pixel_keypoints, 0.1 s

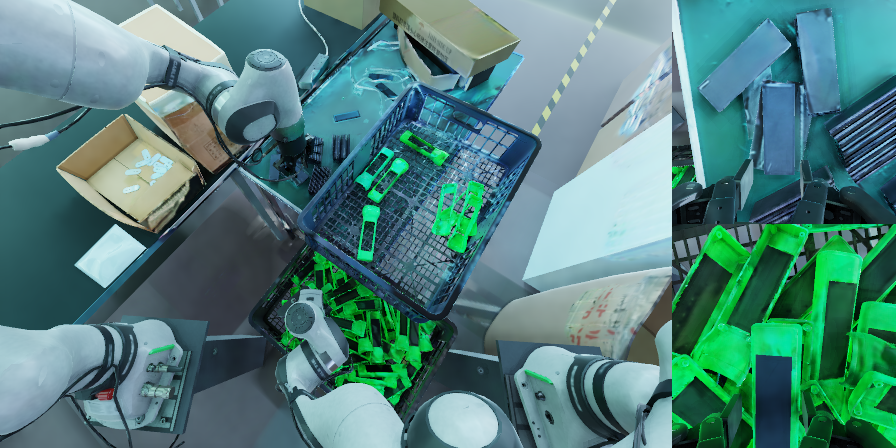R -66 345 928, 4 37 93, 73 -65 23, 54. L -109 -164 804, 4 37 93, 67 -70 25, 43. Camera 731, -4 -37 -93

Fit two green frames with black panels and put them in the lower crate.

R476645468473657473487637471 L456380500471409500456429500
